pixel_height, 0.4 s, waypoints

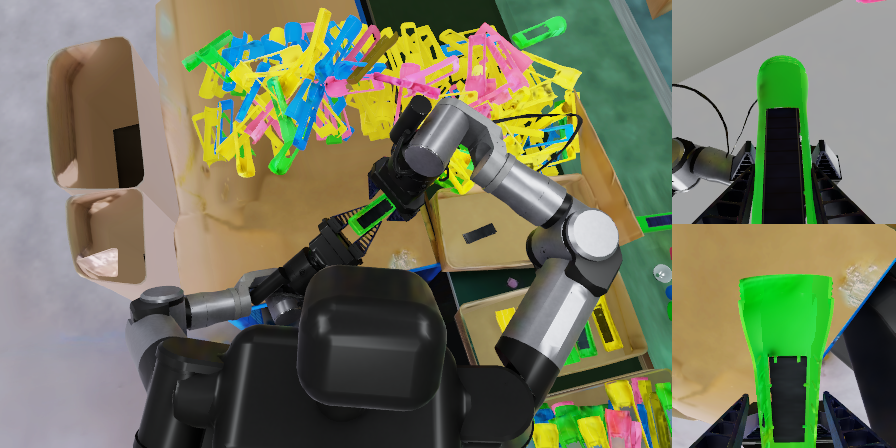R 106 956 363, -19 98 0, 63 12 -77, 56. L 85 965 345, 73 -42 53, -63 -11 77, 41. Camera 1231, 1 95 32, 100 -1 0

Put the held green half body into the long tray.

R382207275500500500478 L372216267500500500490
